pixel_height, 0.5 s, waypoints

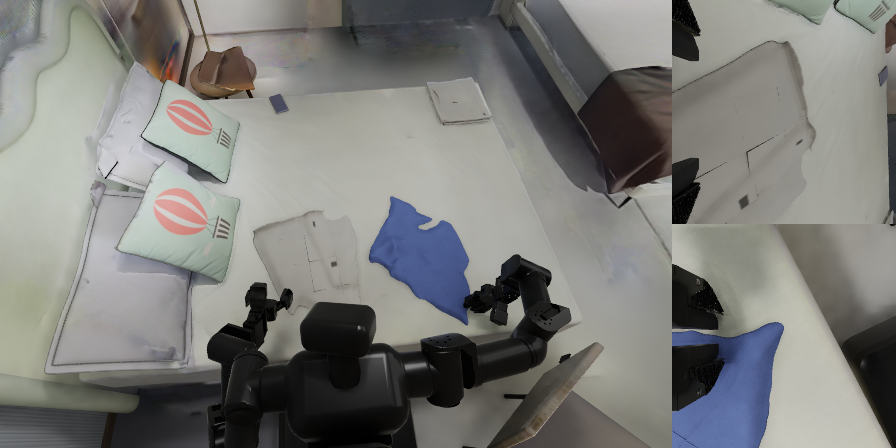R 517 1374 417, -29 96 -4, -90 -26 36, 14. L -244 1192 441, 6 60 80, 100 -1 -7, 82. Camera 1394, -1 86 51, 100 2 0

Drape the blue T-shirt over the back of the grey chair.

R465303116490520515486
